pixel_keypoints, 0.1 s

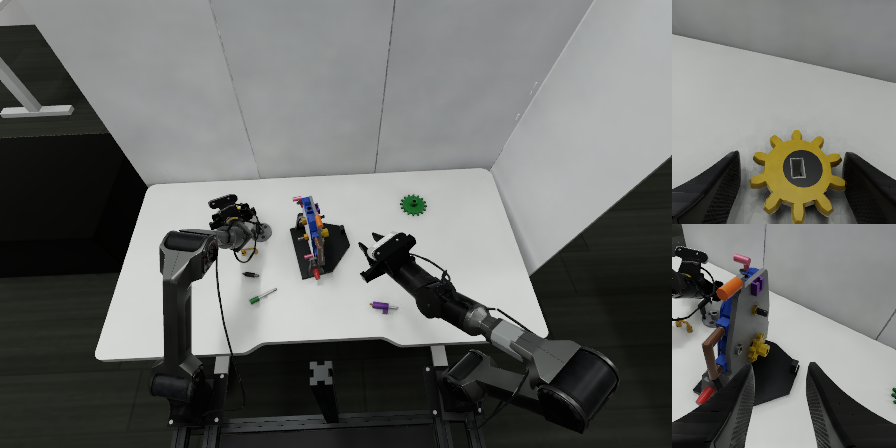R 79 43 848, -53 -45 72, 79 -58 21, 33. L -342 -44 1182, -34 -37 86, 91 -35 21, 65. Camera 970, -2 -56 -83

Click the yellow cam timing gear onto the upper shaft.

R567569500526536501541519499 L399499502408473501386484504
